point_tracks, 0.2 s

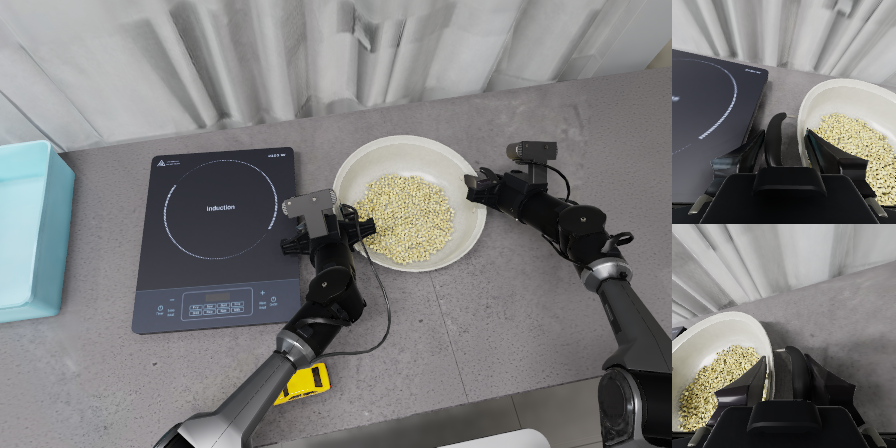R 270 -81 801, -33 -42 85, 94 -5 34, 48. L -16 -16 769, -6 -49 87, 97 -24 -6, 50. Camera 754, 0 -43 -90
0: (525.8, 205.1, 0.700)
1: (465.4, 180.7, 0.789)
2: (495.3, 180.2, 0.813)
10: (330.3, 251.5, 0.665)
11: (345.8, 210.4, 0.767)
12: (308.0, 219.6, 0.771)

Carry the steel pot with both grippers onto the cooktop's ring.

0: (530.1, 202.9, 0.684)
1: (475.4, 178.8, 0.779)
2: (491.2, 178.4, 0.791)
10: (327.3, 246.3, 0.650)
11: (333.1, 207.2, 0.753)
12: (314.1, 211.8, 0.755)
